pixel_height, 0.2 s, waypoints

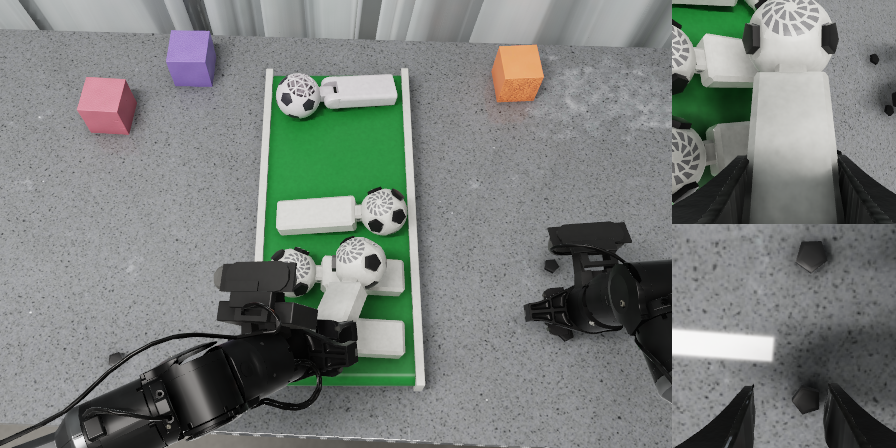R 285 796 246, -3 98 19, 100 2 8, 37. L -14 685 192, 52 73 45, 85 -50 -18, 44. Camera 850, -1 91 42, 100 1 0

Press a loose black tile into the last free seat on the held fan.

R573327041493499498501 L328331165500499500456
